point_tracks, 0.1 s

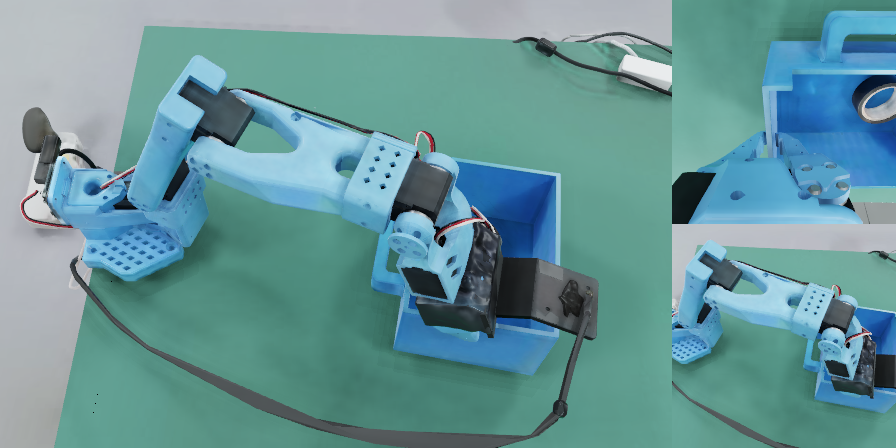R 106 69 530, 32 57 75, 18 -82 55, 6. Camera 583, 0 -48 -88
0: (441.0, 224.9, 0.439)
1: (470.9, 328.0, 0.523)
2: (473.3, 298.6, 0.537)

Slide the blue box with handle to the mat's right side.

0: (437.2, 248.3, 0.426)
1: (466.7, 350.0, 0.509)
2: (470.4, 326.4, 0.520)
